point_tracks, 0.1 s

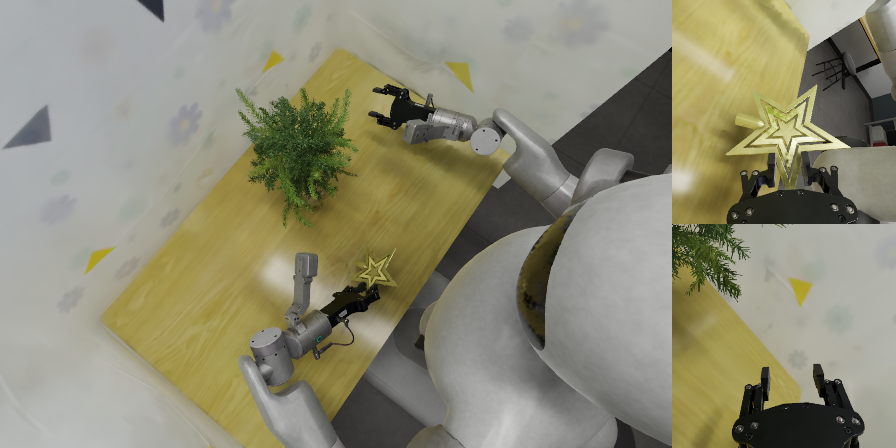R 98 -281 875, -88 -36 31, 12 -80 -59, 48. L 66 142 818, 69 -36 62, 67 0 -74, 28. Camera 959, 0 -25 -97
0: (427.3, 117.5, 0.838)
1: (375.5, 117.4, 0.896)
2: (381.0, 88.4, 0.855)
10: (327.6, 317.8, 0.743)
11: (374.7, 290.7, 0.801)
12: (358.7, 287.9, 0.836)

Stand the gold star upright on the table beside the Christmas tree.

0: (434.6, 125.8, 0.837)
1: (382.7, 127.5, 0.898)
2: (385.0, 101.0, 0.849)
10: (329.7, 317.1, 0.738)
11: (373.1, 287.3, 0.800)
12: (366.6, 286.4, 0.816)
